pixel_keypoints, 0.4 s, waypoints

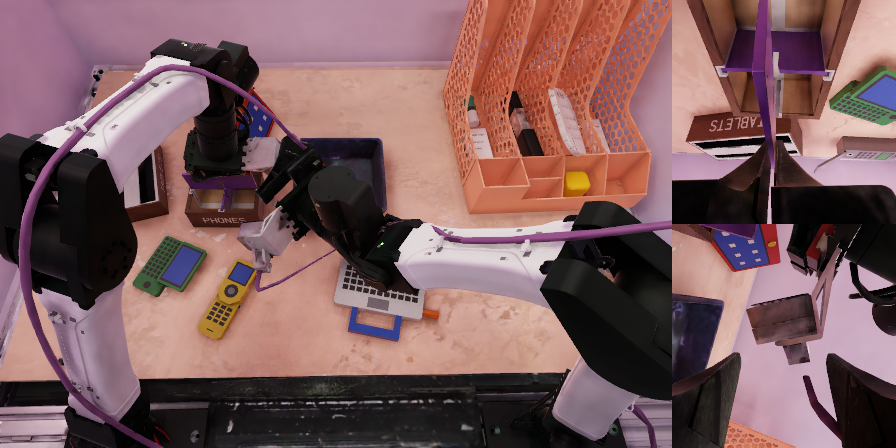R -63 -97 657, -62 -50 61, -33 -54 -77, 68. L -231 -84 720, -17 42 89, 0 90 -43, 4. Camera 701, 0 -48 -88

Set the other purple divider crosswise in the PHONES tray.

R508460500470432497450380503 L359365511367437509369423506
